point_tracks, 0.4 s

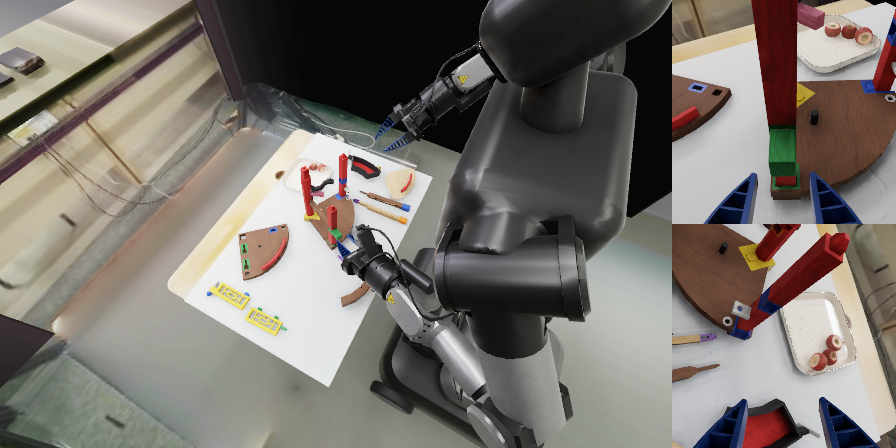R 147 -255 969, -73 51 46, -63 -76 -15, 42. L 26 51 889, -52 -44 73, 82 -50 29, 31. Camera 910, 0 -51 -86
0: (415.3, 116.8, 0.913)
1: (389.0, 150.3, 0.974)
2: (377.0, 134.5, 0.964)
10: (370.3, 263.9, 0.801)
11: (352.2, 237.3, 0.896)
12: (337.9, 246.3, 0.882)

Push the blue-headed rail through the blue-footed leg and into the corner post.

0: (433.7, 130.2, 0.921)
1: (403.6, 159.8, 0.984)
2: (394.1, 142.7, 0.979)
